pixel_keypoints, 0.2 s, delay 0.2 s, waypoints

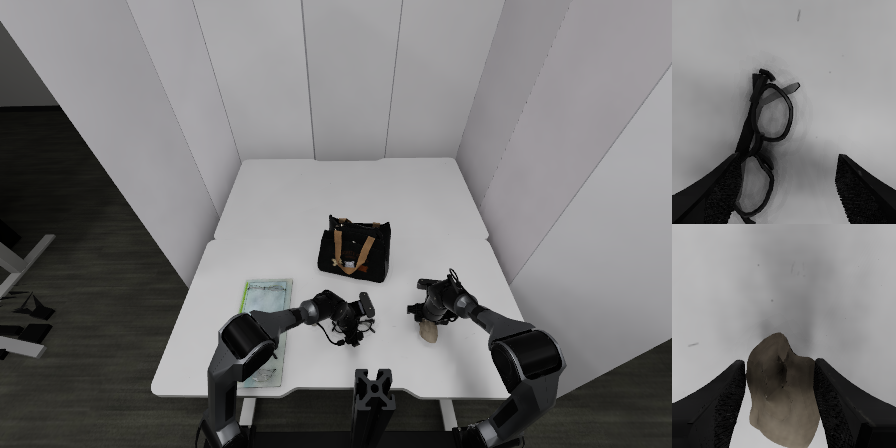R 286 299 943, 4 58 82, 99 9 -12, 48. L 59 327 944, 32 55 77, 29 72 -63, 66. Camera 973, -2 -69 -72

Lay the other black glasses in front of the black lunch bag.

R599622500582640500601644501 L496654486523679491506641493
